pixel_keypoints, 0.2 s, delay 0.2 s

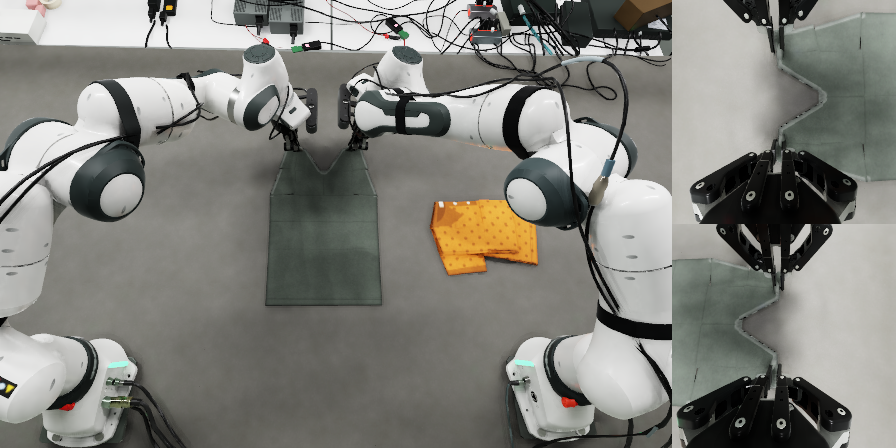R 49 -230 1178, -30 39 87, -1 -91 41, 11. L -119 -227 1182, 13 40 91, 2 91 -40, 12. Camera 1023, 3 -39 -92

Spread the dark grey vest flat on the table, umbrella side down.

R533343506517385508517375504 L448341502459383504459375500
